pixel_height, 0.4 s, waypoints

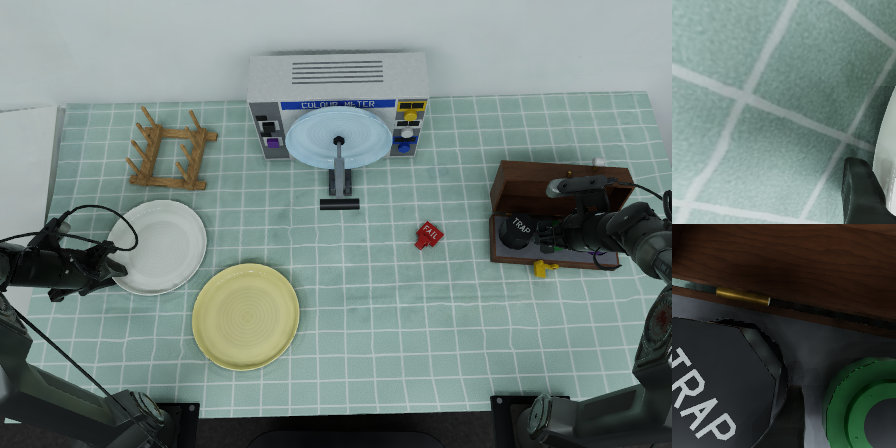R 371 815 317, -5 93 37, 99 1 11, 66. L -414 840 254, 35 91 21, 78 -40 48, 19. Camera 858, -2 92 38, 100 2 0

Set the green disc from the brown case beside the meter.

R557233041500500500460 L107272031500499501502
